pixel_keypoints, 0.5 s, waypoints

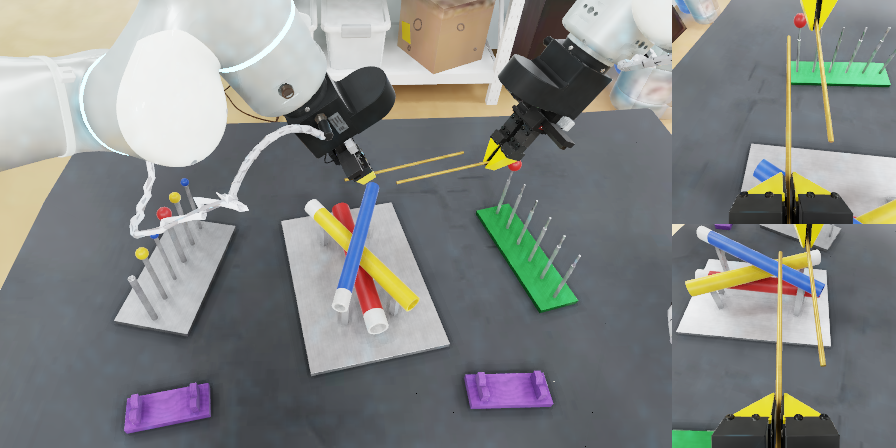R 224 -89 663, -46 66 59, -30 -74 60, 3. L 39 -68 647, 45 44 78, 31 74 -60, 4. Camera 592, -1 -66 -75

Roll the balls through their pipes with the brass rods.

R568332456524448460517434454 L317424392387496425382480420
